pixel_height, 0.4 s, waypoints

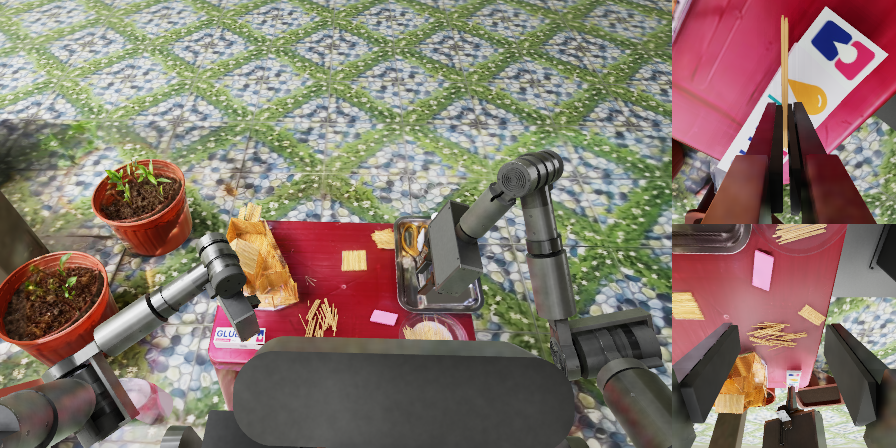R 170 758 501, -34 94 2, -3 1 -100, 42. L -220 936 492, 0 100 0, 55 0 -83, 2. Camera 987, 0 76 65, 100 0 0

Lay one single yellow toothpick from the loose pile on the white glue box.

R420280227500500500501 L230331051500512501498
